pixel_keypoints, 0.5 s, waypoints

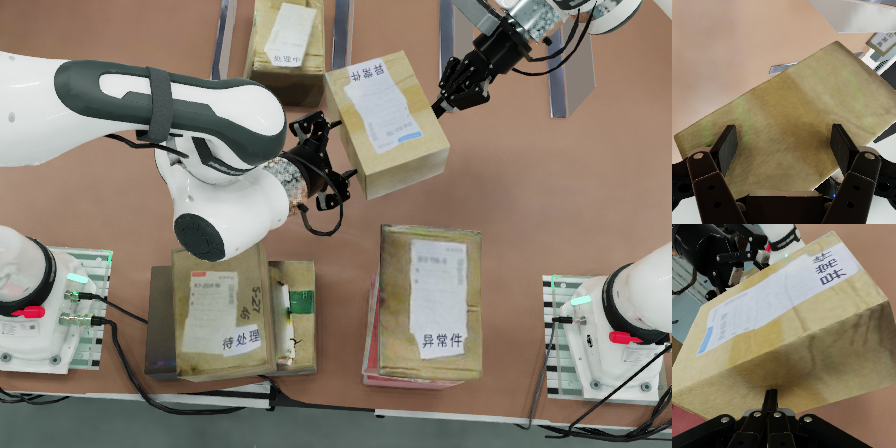R 163 -183 1010, -66 66 36, -20 -62 76, 0. L 14 -123 994, 51 -38 77, -31 -92 -25, 80. Camera 1160, 1 -31 -95

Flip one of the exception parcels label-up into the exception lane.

R689290492632373488628362494 L521397498558331498570418492
